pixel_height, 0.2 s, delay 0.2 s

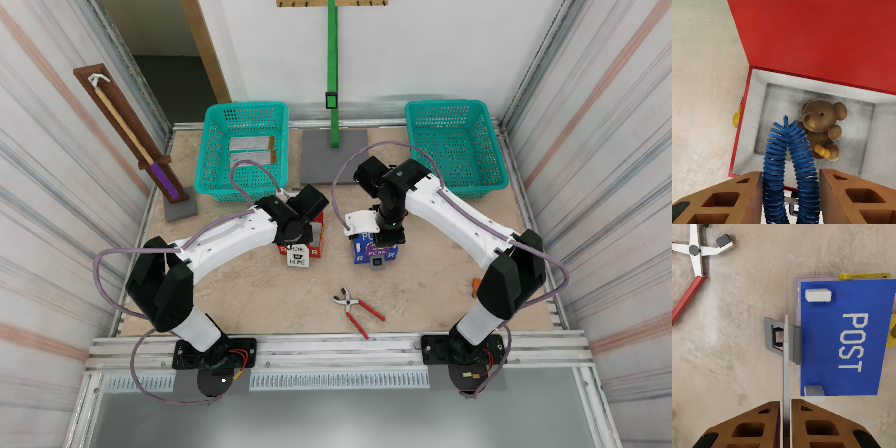R 98 786 401, -9 100 0, -11 -1 99, 3. L -125 841 450, -10 90 42, 99 6 11, 26. Camera 950, -1 87 49, 100 1 0

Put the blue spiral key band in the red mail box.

R384245176499500502497 L293225124508496496494
